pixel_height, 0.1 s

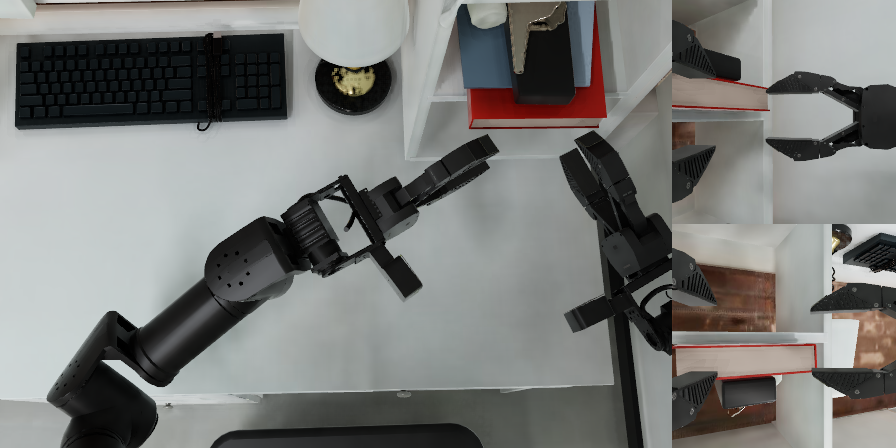R 315 951 348, -46 -1 89, -1 -100 -2, 64. L 193 948 338, 86 -3 51, 2 100 2, 64. Camera 1198, 0 97 25, 100 0 0

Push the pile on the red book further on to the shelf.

R576141241500500500501 L483148239499500501501
